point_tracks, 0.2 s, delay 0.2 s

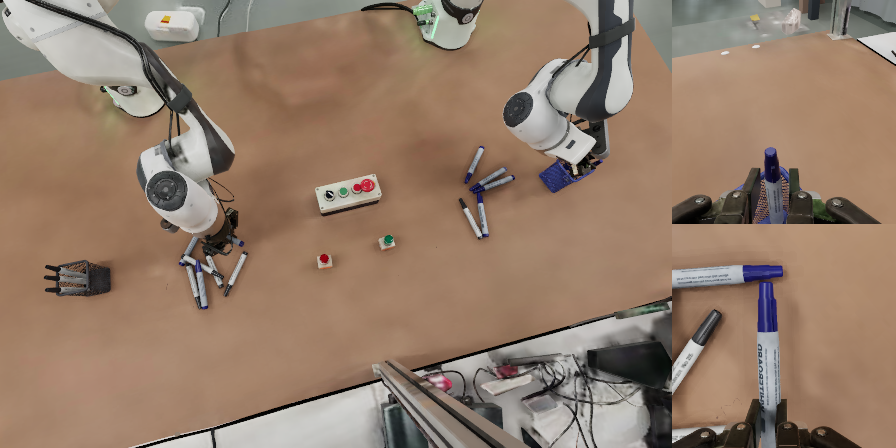R -287 39 920, 1 27 96, 42 -87 24, 15. L 672 -164 899, 82 24 52, -12 96 -25, 25. Camera 951, 0 -27 -96
0: (214.6, 226.9, 0.804)
1: (227.2, 244.1, 0.916)
2: (233.6, 232.8, 0.924)
10: (567.9, 146.0, 0.837)
11: (589.7, 169.9, 0.894)
12: (588.5, 154.5, 0.905)

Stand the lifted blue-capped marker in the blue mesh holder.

0: (225.1, 215.5, 0.797)
1: (239.1, 232.4, 0.910)
2: (240.7, 225.3, 0.915)
10: (560.8, 138.3, 0.812)
11: (577.9, 167.2, 0.877)
12: (576.6, 146.2, 0.892)
